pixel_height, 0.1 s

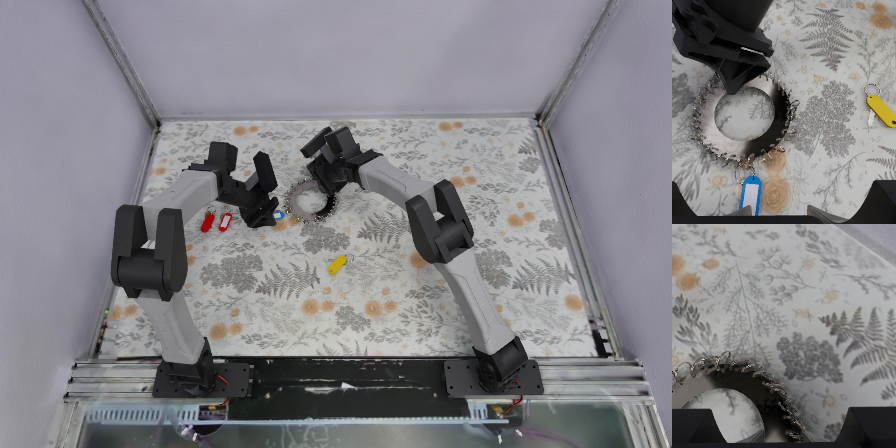R -43 961 673, -53 73 43, 64 0 77, 29. L -182 907 551, 66 72 20, 31 -2 -95, 48. Camera 974, -2 87 50, 100 2 0

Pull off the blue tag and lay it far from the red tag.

R326186016501500500471 L269216051501507500500
